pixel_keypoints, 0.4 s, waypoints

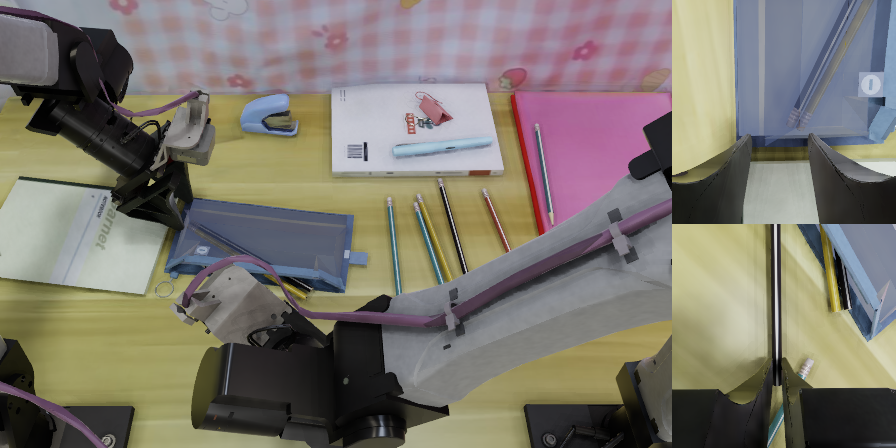R -46 136 597, -37 -16 92, 65 -75 13, 6. L -198 -20 708, 64 51 57, -11 80 -59, 42. Camera 590, 0 -58 -82

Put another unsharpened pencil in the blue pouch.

R501693572455649559464627555 L266423513336534510348484511
